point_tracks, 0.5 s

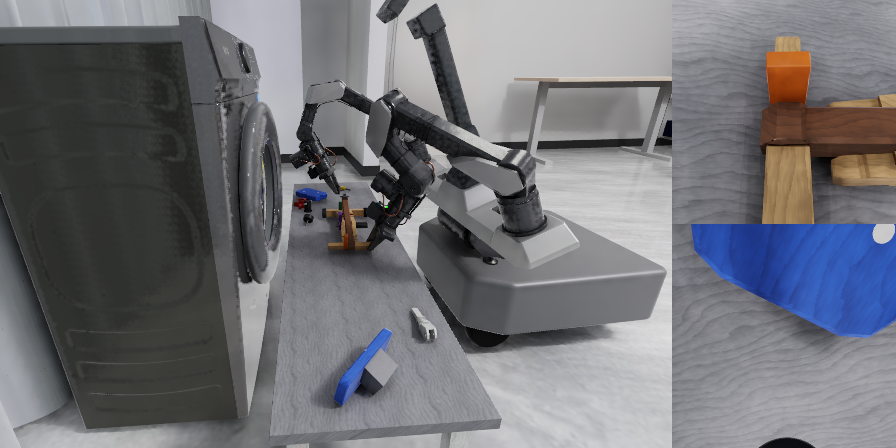R 5 -134 1436, 48 85 22, 23 -36 91, 33. L 98 60 1056, -52 73 44, -4 -53 84, 19. Camera 770, -1 -93 -37
0: (322.1, 161.9, 1.410)
1: (335.7, 191.2, 1.412)
2: (338.7, 187.5, 1.460)
10: (395.4, 213.8, 1.003)
11: (369.6, 241.2, 1.072)
12: (371.3, 249.1, 1.039)

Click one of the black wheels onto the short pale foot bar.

0: (322.1, 161.3, 1.410)
1: (336.7, 189.4, 1.427)
2: (337.9, 188.0, 1.445)
10: (395.4, 214.0, 1.003)
11: (370.1, 243.3, 1.064)
12: (371.0, 247.4, 1.047)
